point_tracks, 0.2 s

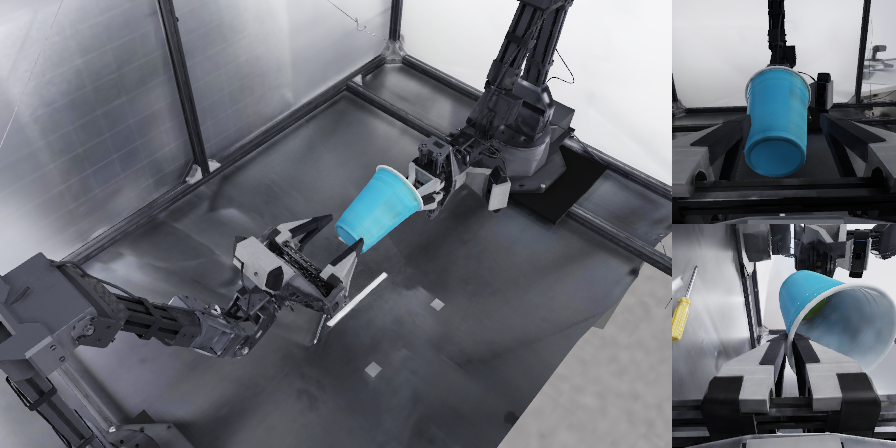R 103 -29 1007, -69 57 -44, -3 -63 -78, 3. L 8 13 890, 69 -64 34, 72 53 -45, 57. Camera 912, 0 -65 -76
0: (445.5, 166.4, 1.059)
1: (399.5, 210.5, 1.016)
2: (400.1, 201.4, 0.998)
10: (280.9, 289.4, 0.849)
11: (361.0, 247.5, 0.872)
12: (322.3, 218.6, 0.907)

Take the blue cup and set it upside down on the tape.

0: (445.4, 166.3, 1.059)
1: (399.4, 209.8, 1.015)
2: (400.0, 201.8, 0.999)
10: (284.3, 286.9, 0.877)
11: (362.2, 245.9, 0.896)
12: (325.1, 217.7, 0.932)
